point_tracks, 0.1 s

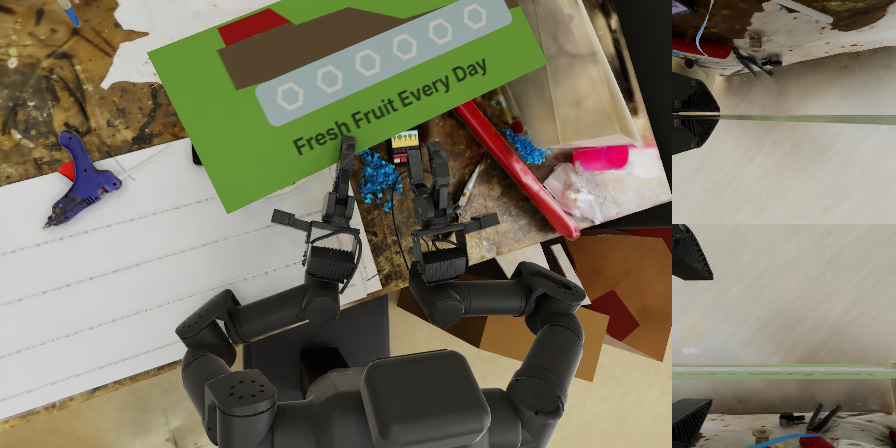R 167 -165 871, -17 -98 -4, -17 -1 99, 101. L 23 -165 885, 15 -98 8, 16 -6 -98, 4. Camera 1066, 16 -3 -99
0: (430.4, 200.4, 0.875)
1: (432.4, 134.6, 0.811)
2: (410.4, 145.5, 0.930)
10: (338.5, 200.6, 0.875)
11: (348.8, 140.6, 0.873)
12: (346.5, 143.5, 0.897)

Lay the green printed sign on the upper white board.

0: (442.0, 203.3, 0.879)
1: (444.2, 137.2, 0.819)
2: (421.2, 149.8, 0.939)
10: (338.8, 200.6, 0.871)
11: (349.0, 140.4, 0.870)
12: (347.2, 142.7, 0.890)
